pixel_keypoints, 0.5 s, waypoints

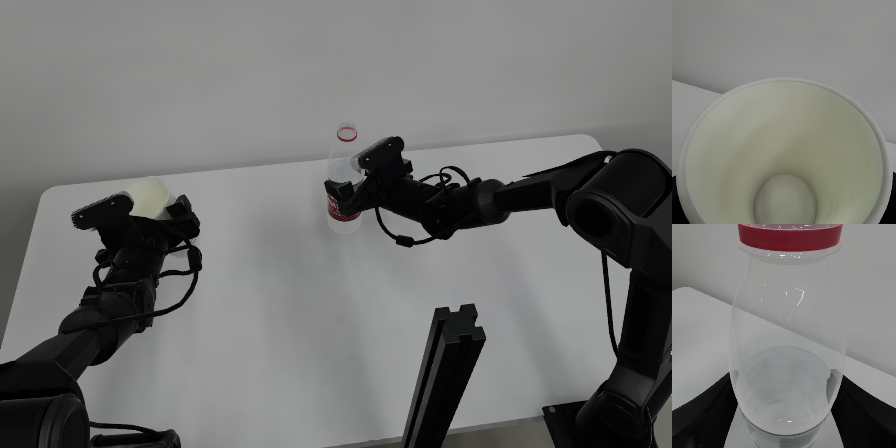R 19 -79 936, -63 -28 72, 73 -52 44, 62. L -257 -14 813, -7 -50 86, 92 -36 -13, 75. Camera 834, 0 -64 -77

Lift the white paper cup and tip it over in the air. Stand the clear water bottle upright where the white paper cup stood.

R463474491395484475424441481 L275599402304464377265526408
